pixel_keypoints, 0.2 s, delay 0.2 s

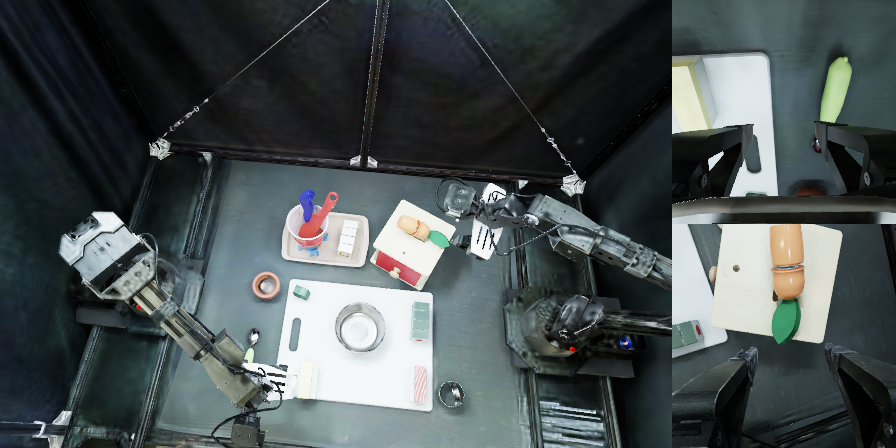R 264 13 934, -37 16 92, 35 -89 29, 52. L -152 318 934, -2 22 98, -99 -14 1, 48. Camera 1056, 1 -44 -90

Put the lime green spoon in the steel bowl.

R660495500617533499626485501 L401723505397708505430716503
